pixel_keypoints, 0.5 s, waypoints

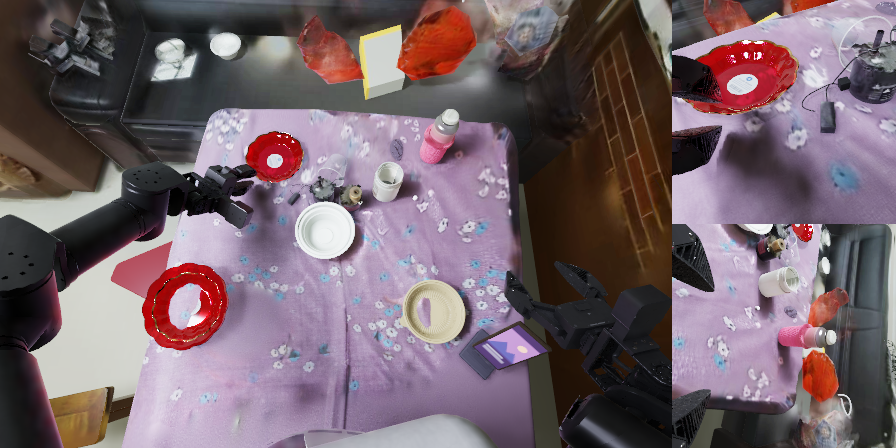R 367 78 654, -15 -57 80, 98 -17 7, 92. L -229 -125 940, 36 -25 90, -44 80 40, 22. Camera 887, 0 -33 -94

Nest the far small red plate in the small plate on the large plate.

L394439523418441522424419519
